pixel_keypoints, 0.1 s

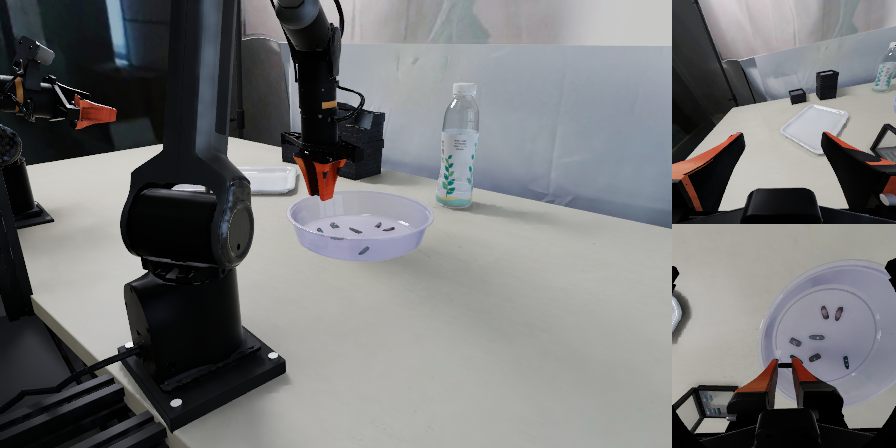R -25 -58 769, 0 92 40, 72 28 -63, 21. L -444 -219 875, 63 -7 77, 72 41 -56, 100. Camera 289, 0 -93 -36

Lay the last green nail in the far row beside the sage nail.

R460324483451433484471439500 L188311500
